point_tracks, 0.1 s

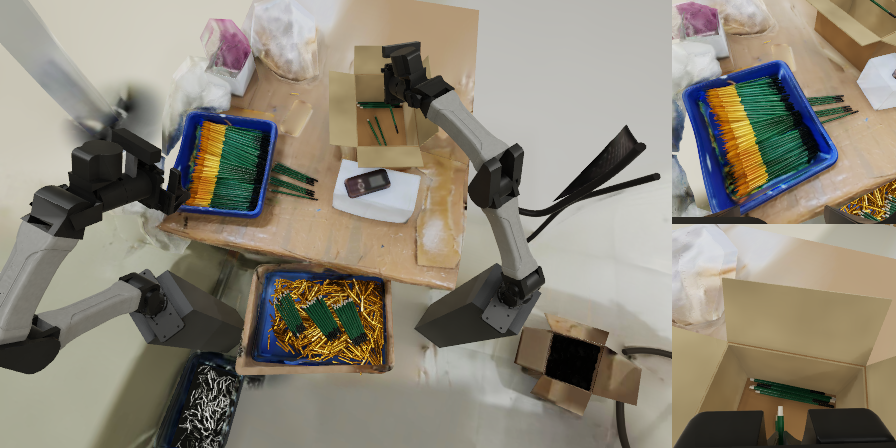R 150 -374 1055, -22 -50 84, 97 -21 13, 4. L -364 -77 816, 38 -36 85, 86 48 -18, 73. Camera 1000, 1 -36 -93
0: (403.4, 104.1, 0.955)
1: (384.0, 95.1, 1.054)
2: (391.7, 93.9, 1.057)
10: (126.2, 206.7, 0.714)
11: (189.3, 199.6, 0.808)
12: (156.9, 180.0, 0.824)

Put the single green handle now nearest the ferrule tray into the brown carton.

0: (399.2, 112.2, 0.992)
1: (382.1, 105.2, 1.095)
2: (388.5, 104.2, 1.098)
10: (126.0, 206.7, 0.714)
11: (189.3, 199.6, 0.807)
12: (156.8, 179.9, 0.824)
